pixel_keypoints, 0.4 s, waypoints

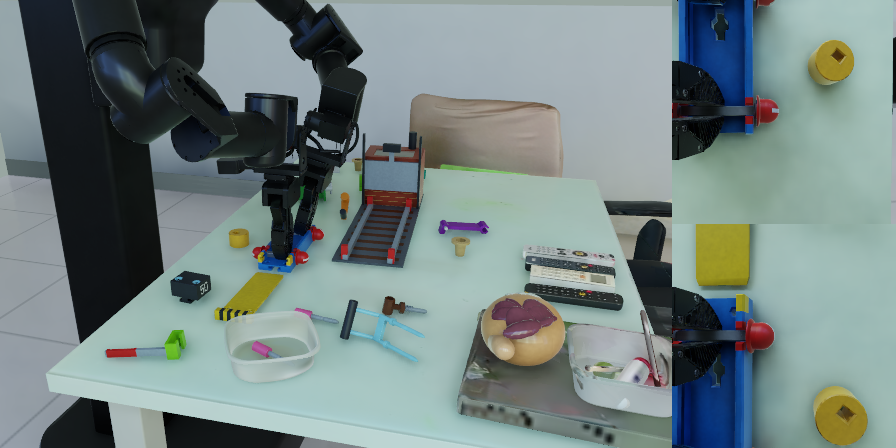R -108 59 1287, -1 93 36, 24 -35 91, 11. L -75 10 1396, -25 87 42, 25 -36 90, 10. Camera 556, 0 -93 -37

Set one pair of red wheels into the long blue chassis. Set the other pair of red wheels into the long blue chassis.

R446460500444549496451536504 L479434500470502504464511496
